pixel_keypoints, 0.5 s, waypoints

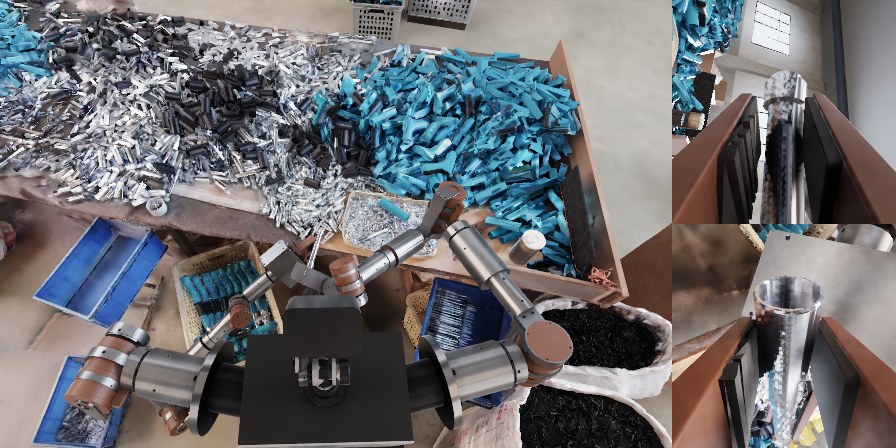R -78 144 1086, -41 -6 91, -81 -44 -40, 21. L -68 53 1152, 77 -64 4, -41 -54 -73, 17. Camera 1222, 0 -51 -86

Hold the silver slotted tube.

R492575513478565508472562515 L446565499475523504479529493
